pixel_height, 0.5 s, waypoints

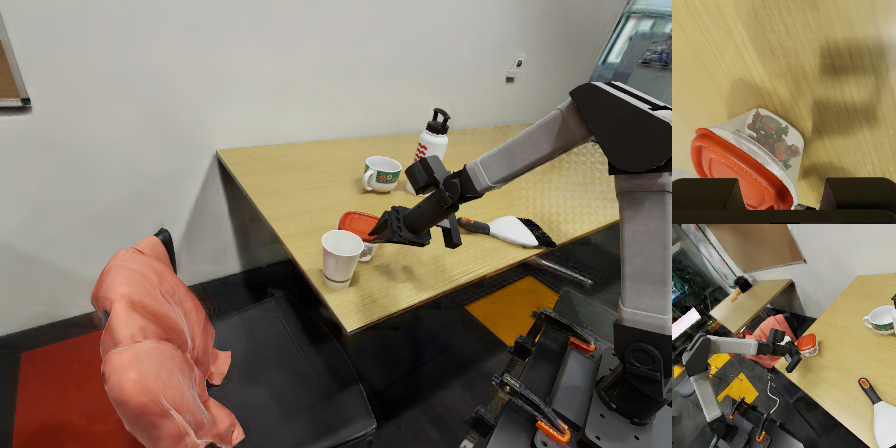R 146 445 643, -36 85 40, 10 45 -89, 17. Camera 534, 7 55 83, 99 -14 0

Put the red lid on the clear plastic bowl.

R383225133500500499534
